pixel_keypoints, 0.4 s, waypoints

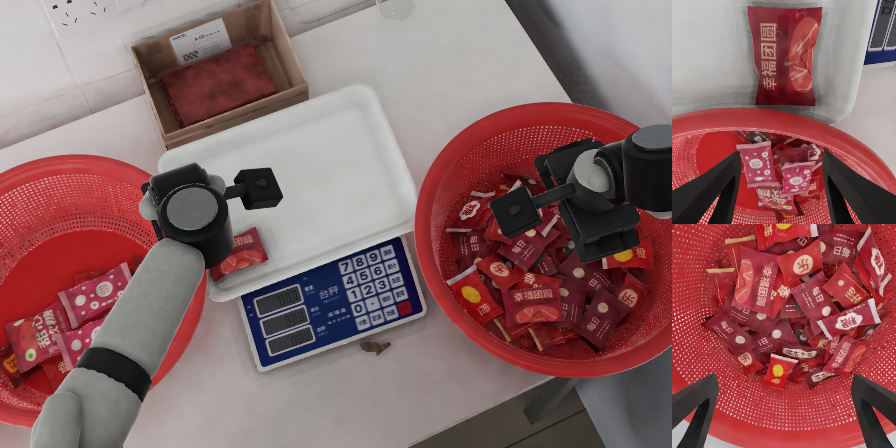R 270 -1 1081, 0 40 92, -32 -87 38, 84. L -170 27 1114, -5 42 91, 38 85 -37, 52. Camera 1181, 0 -41 -91

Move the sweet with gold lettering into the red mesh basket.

R762428501756562500717437502 L394460538409568532388487534
